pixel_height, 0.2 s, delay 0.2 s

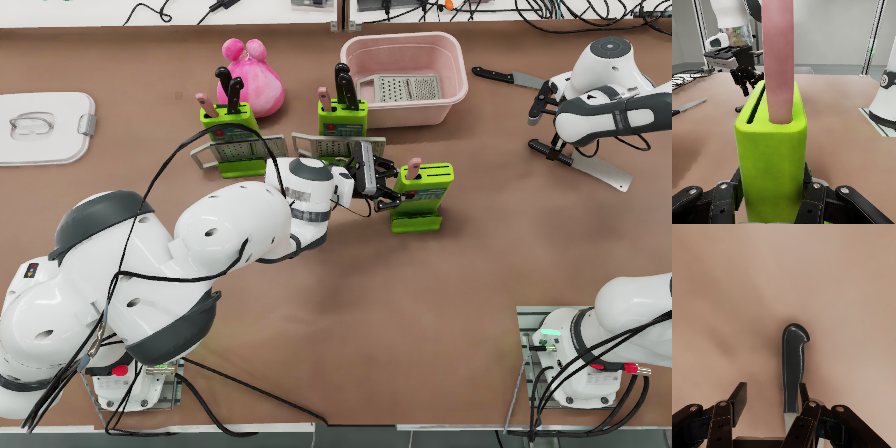R 589 973 543, 18 98 -9, 50 -1 87, 52. L 166 899 400, 94 34 9, 9 2 -100, 49. Camera 1035, -1 95 32, 100 1 0

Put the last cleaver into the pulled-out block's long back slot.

R558145051499498500499 L408188135499501500460
